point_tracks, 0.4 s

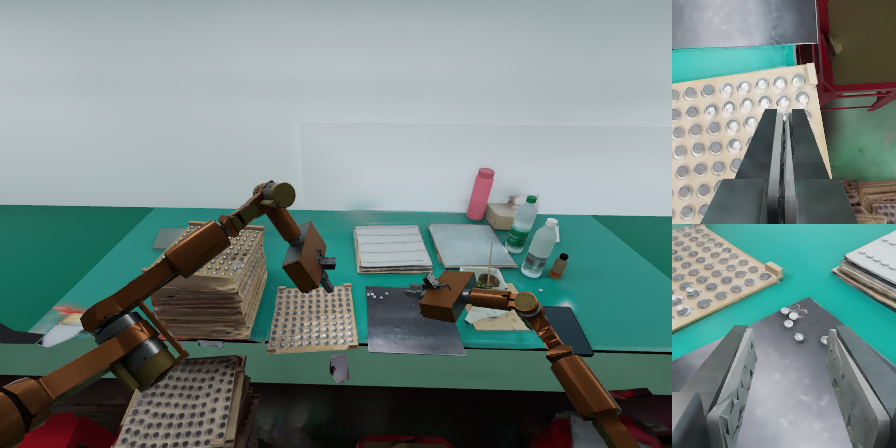R 211 184 890, -70 5 71, 63 -43 65, 23. L -18 156 789, 46 77 44, -9 53 -84, 0. Base. Camera 742, 0 -84 -54
0: (453.6, 294.8, 0.805)
1: (408.3, 294.6, 0.876)
2: (415.6, 285.8, 0.904)
10: (304.1, 251.6, 0.737)
11: (328.3, 290.2, 0.781)
12: (329.1, 284.6, 0.798)
base: (0.000, 0.000, 0.000)

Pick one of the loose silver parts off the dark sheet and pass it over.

0: (453.6, 294.8, 0.805)
1: (408.4, 294.4, 0.877)
2: (415.5, 286.0, 0.904)
10: (304.2, 251.6, 0.737)
11: (328.3, 290.2, 0.781)
12: (329.2, 284.6, 0.798)
base: (0.020, -0.003, 0.000)
